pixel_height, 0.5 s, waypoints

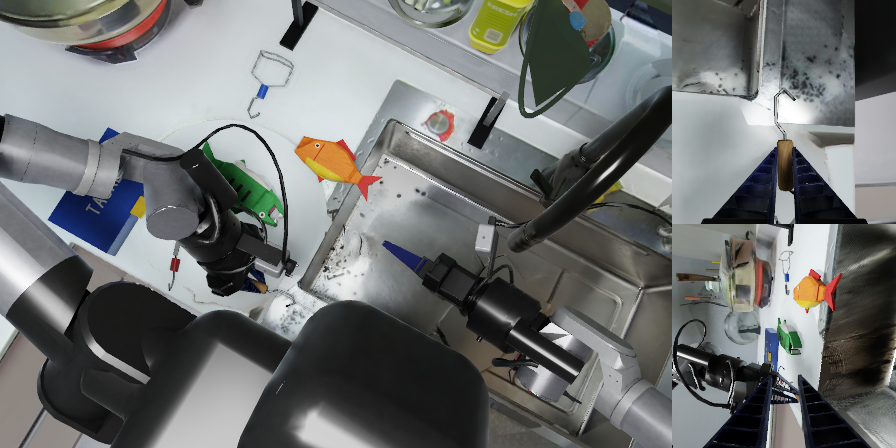R 86 900 141, -74 28 61, 31 95 -6, 28. L -130 995 88, 37 84 -39, -40 -24 -88, 16. Camera 1203, 0 98 19, 100 0 0

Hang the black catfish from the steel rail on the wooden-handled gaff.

R380231287541482456501 L281259248487448511484
